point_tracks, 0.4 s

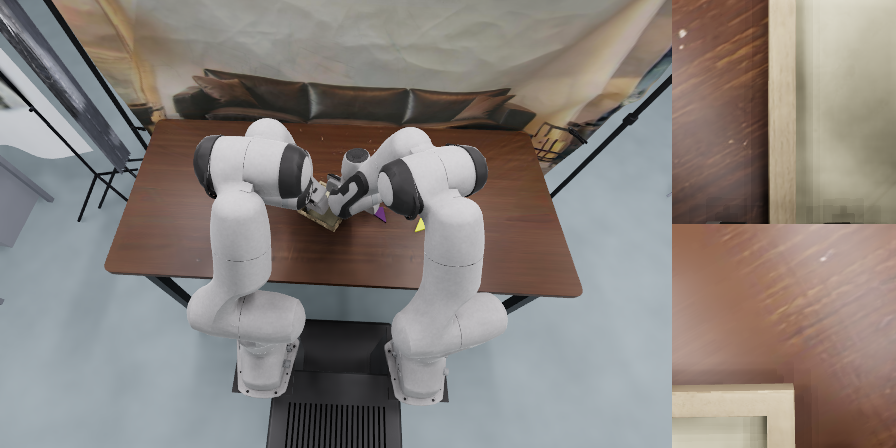R 56 -70 1305, -2 48 88, 86 46 -23, 29. L -121 -70 1295, -2 47 88, 85 47 -23, 29. Camera 1125, 2 -48 -88
0: (353.4, 186.3, 1.199)
1: (345.5, 202.0, 1.310)
2: (357.0, 208.0, 1.299)
10: (300.7, 186.3, 1.189)
11: (308.5, 207.9, 1.289)
12: (297.4, 201.9, 1.301)

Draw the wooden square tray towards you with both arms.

0: (352.8, 186.9, 1.205)
1: (345.1, 202.4, 1.316)
2: (356.6, 208.4, 1.305)
10: (300.9, 186.7, 1.198)
11: (308.5, 208.2, 1.298)
12: (297.4, 202.2, 1.309)
